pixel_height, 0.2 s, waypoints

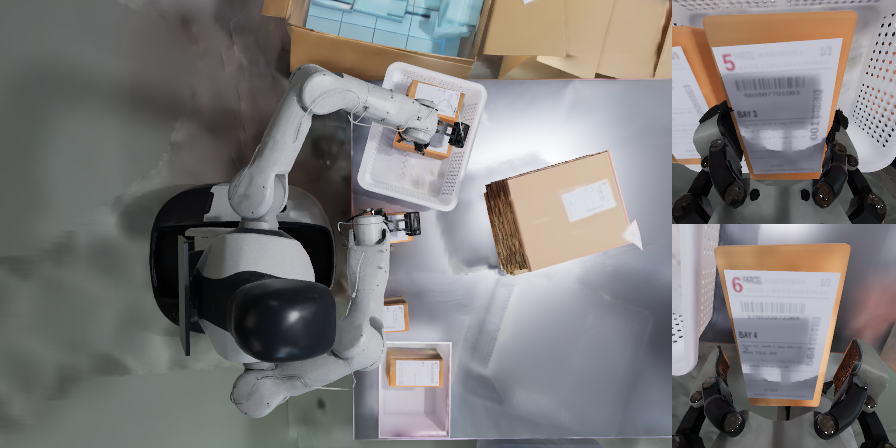R 152 1865 -80, 26 97 3, 10 0 -100, 118. L 273 1845 199, 21 98 -6, -28 0 -96, 90. Camera 2000, 0 100 -3, 100 0 0

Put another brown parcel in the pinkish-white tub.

R385229131500500500499 L424136142500500501460
